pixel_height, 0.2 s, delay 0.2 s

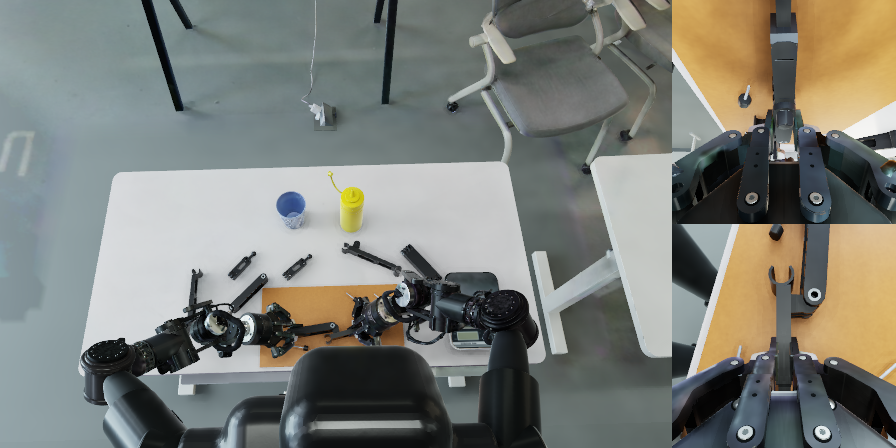R 35 1245 250, -48 87 -13, -25 0 97, 12. L -106 1234 249, 67 74 12, -17 0 99, 20. Camera 1272, -1 91 41, 100 1 0

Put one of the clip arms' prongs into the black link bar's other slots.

R351330028500501500488 L297332036500500501487
